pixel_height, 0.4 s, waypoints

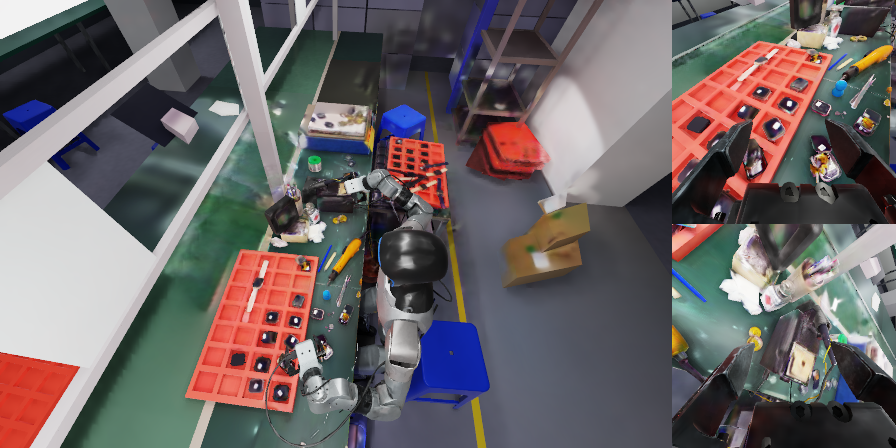R 43 779 718, -69 69 22, -30 -54 79, 82. L -103 858 170, -36 48 80, 93 8 37, 78. Camera 974, 0 81 58, 100 0 0

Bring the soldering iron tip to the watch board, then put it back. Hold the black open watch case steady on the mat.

R344179202540497492500 L326333079485558494494
